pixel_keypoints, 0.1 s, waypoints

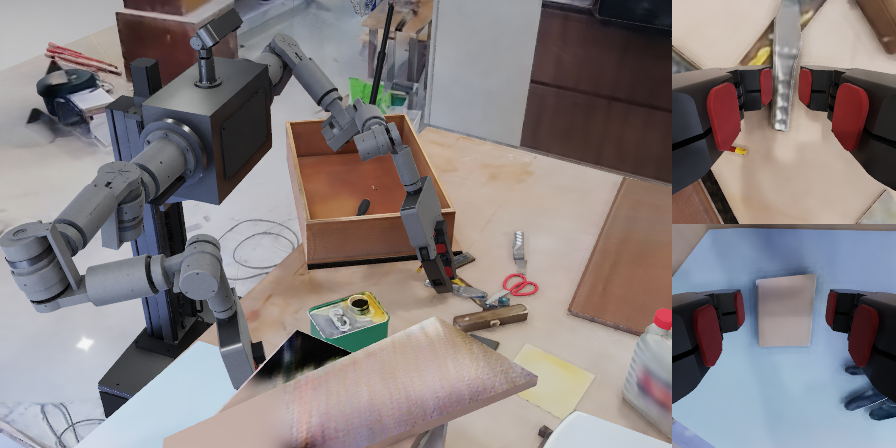R -157 401 1575, 18 79 58, 20 55 -81, 106. L 298 158 1987, 35 84 42, -34 53 -78, 42. Camera 1277, 0 -83 -56

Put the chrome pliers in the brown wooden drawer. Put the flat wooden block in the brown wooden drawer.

R412730504425754502433818505 L597534501607603498614576505
